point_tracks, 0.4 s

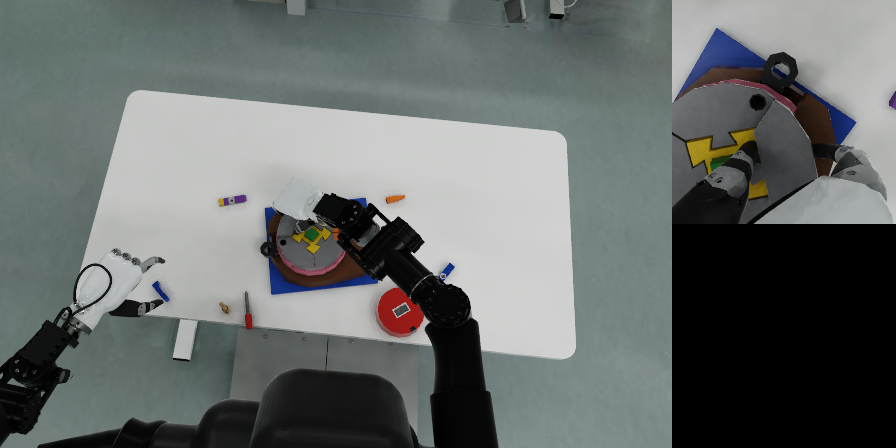R -98 -4 1213, -18 46 87, -64 -72 25, 44, tips 16 121 189, 18 182 205, -4 127 155, -24 136 149, -45 144 144. L -349 112 1062, 65 6 76, 10 -100 0, 68, tips 1 91 201, 0 189 213, 23 124 157, 41 135 149, 59 146 140. Camera 1223, 2 -34 -94
0: (298.3, 194.9, 1.108)
1: (300.7, 232.9, 1.205)
2: (282.7, 212.0, 1.221)
3: (0.016, 0.121, 0.189)
4: (0.018, 0.182, 0.205)
5: (-0.004, 0.127, 0.155)
6: (-0.024, 0.136, 0.149)
7: (-0.045, 0.144, 0.144)
10: (95.0, 283.0, 0.971)
11: (158.0, 259.2, 1.062)
12: (153.7, 304.3, 1.062)
13: (0.001, 0.091, 0.201)
14: (0.000, 0.189, 0.213)
15: (0.023, 0.124, 0.157)
16: (0.041, 0.135, 0.149)
17: (0.059, 0.146, 0.140)

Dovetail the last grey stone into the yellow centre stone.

0: (298.7, 195.7, 1.110)
1: (303.1, 236.3, 1.204)
2: (280.5, 210.1, 1.224)
3: (0.018, 0.118, 0.190)
4: (0.020, 0.187, 0.204)
10: (95.0, 283.0, 0.971)
11: (158.1, 258.4, 1.062)
12: (153.6, 305.1, 1.062)
13: (0.001, 0.092, 0.201)
14: (0.001, 0.188, 0.213)
